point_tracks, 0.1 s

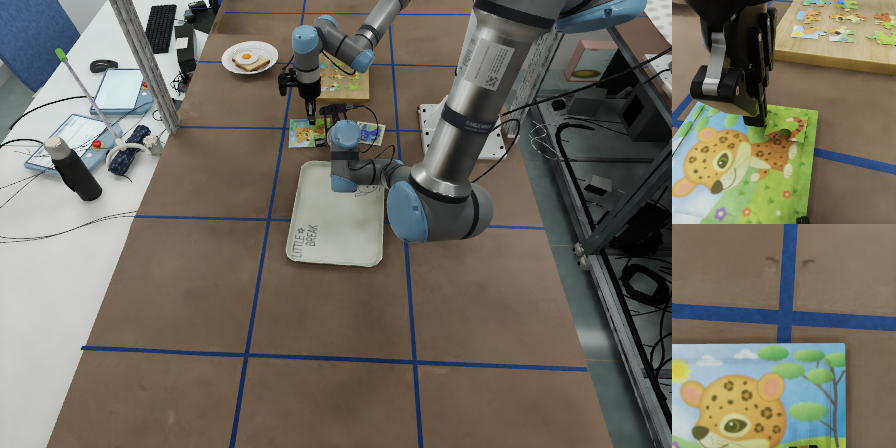R -85 -363 1451, 1 59 81, -4 -81 59, 11. L -17 -278 1392, -15 -13 98, 98 -18 12, 0. Camera 984, -1 -59 -81
0: (309.8, 91.7, 1.354)
1: (311.9, 123.5, 1.442)
2: (311.9, 117.7, 1.460)
10: (336.3, 139.1, 1.275)
11: (333.9, 141.2, 1.394)
12: (328.1, 142.1, 1.391)

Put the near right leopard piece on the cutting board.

0: (309.4, 89.6, 1.347)
1: (311.5, 120.7, 1.438)
2: (311.5, 116.9, 1.450)
10: (336.3, 139.7, 1.275)
11: (333.9, 142.0, 1.394)
12: (328.1, 143.0, 1.391)
